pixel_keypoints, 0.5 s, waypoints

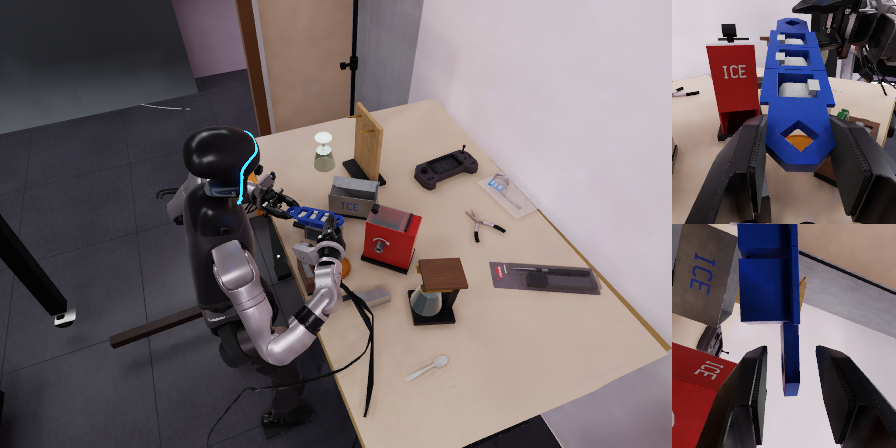R -5 -2 1013, 9 -70 70, -33 -69 -65, 31. L -117 -34 1112, 82 36 -44, -55 67 -50, 36. Camera 965, 0 -64 -77

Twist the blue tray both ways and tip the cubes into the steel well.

R494546510501502507496484513 L425460500455485508460479492
